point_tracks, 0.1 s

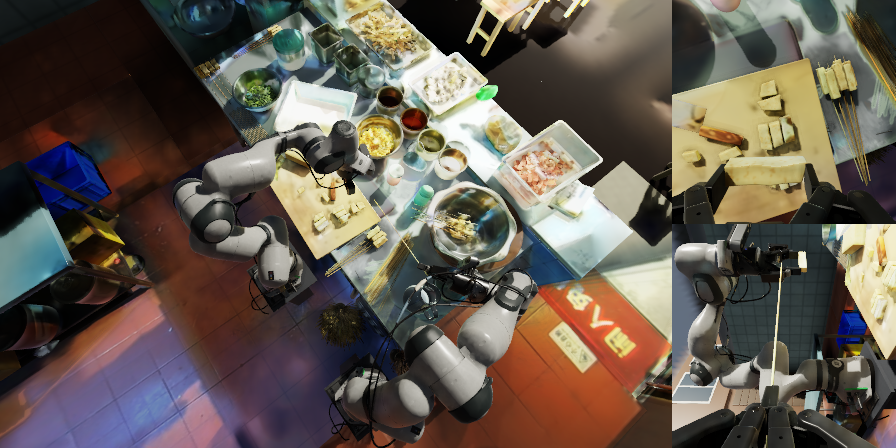R 305 152 1103, -92 -38 12, 0 31 95, 2. L 44 -156 1252, 6 38 92, 28 88 -38, 70. Camera 1440, 0 -30 -95
0: (453.6, 280.0, 1.089)
1: (422.0, 266.0, 1.093)
2: (420.4, 267.1, 1.114)
10: (346.1, 169.5, 1.141)
11: (350.2, 194.9, 1.235)
12: (343.7, 176.5, 1.269)

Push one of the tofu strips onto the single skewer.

0: (453.6, 280.0, 1.089)
1: (421.9, 266.1, 1.094)
2: (420.5, 267.1, 1.113)
10: (354.4, 164.9, 1.116)
11: (359.0, 190.8, 1.211)
12: (349.3, 173.1, 1.244)
